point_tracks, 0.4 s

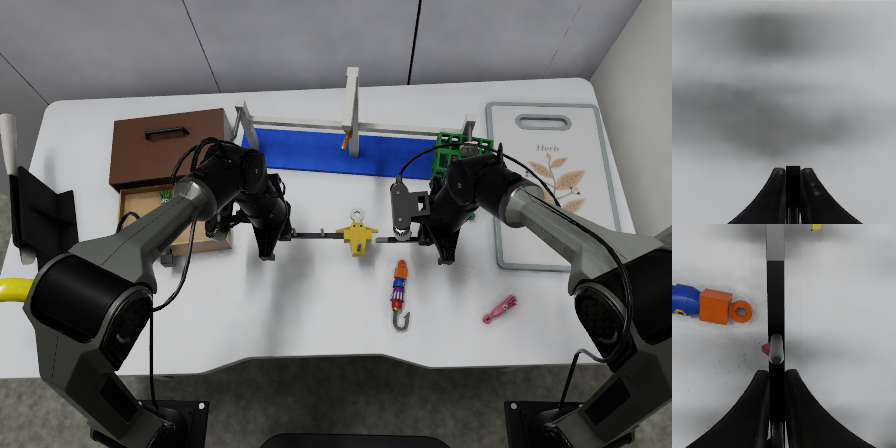R 154 23 825, -18 41 89, -2 -91 42, 7. L -91 15 824, 21 40 89, 2 -92 40, 7. Camera 844, -4 -40 -92
0: (453.2, 206.5, 0.718)
1: (426.1, 244.6, 0.819)
2: (424.5, 230.0, 0.830)
10: (258.9, 202.5, 0.717)
11: (283.7, 225.5, 0.830)
12: (282.6, 240.2, 0.819)

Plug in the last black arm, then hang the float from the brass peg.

0: (452.0, 203.9, 0.718)
1: (423.7, 239.4, 0.821)
2: (422.7, 228.8, 0.829)
10: (258.9, 202.4, 0.717)
11: (283.6, 227.5, 0.828)
12: (282.8, 238.2, 0.820)
